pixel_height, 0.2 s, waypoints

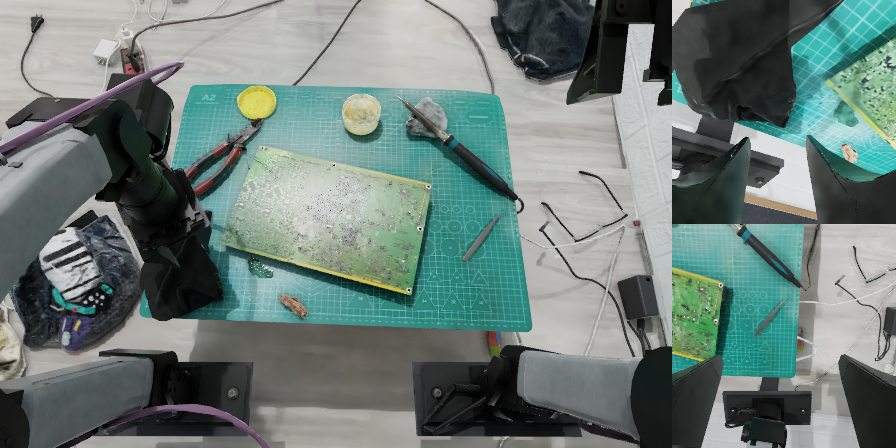R 273 308 259, 0 86 51, 100 1 -1, 87. L -210 546 174, -4 100 -1, 86 4 50, 42. Camera 622, 0 93 37, 100 0 0

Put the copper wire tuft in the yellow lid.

R623089314 L211242083509484505501
